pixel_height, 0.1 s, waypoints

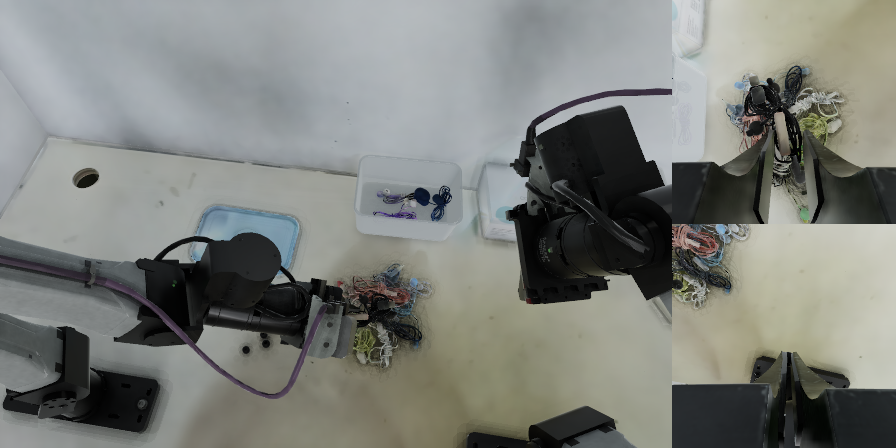R 217 514 238, -4 91 41, 99 0 11, 4. L 19 619 242, 91 42 2, -17 41 -89, 23. Camera 715, 0 85 53, 100 0 0

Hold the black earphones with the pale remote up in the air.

R527287201500501499496 L351318098500500499490
